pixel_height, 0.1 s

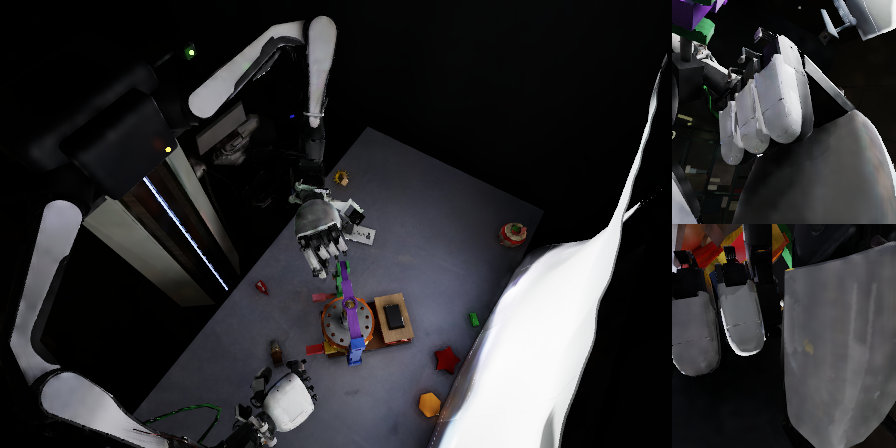R -129 901 128, -24 67 70, -95 0 -32, 33, tips 9 99 78, 9 41 83, 20 75 15, 38 74 5, 55 71 -2. L -31 730 295, -14 68 -72, 14 -71 -70, 13, tips 23 -90 73, 22 -49 74, 18 -72 14, 37 -71 3, 52 -70 -7. Camera 951, 0 87 49, 100 0 0

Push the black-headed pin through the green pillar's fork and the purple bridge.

R280368050500500500506t500499500i500501500 L324271222500500500487t500500500l500500500
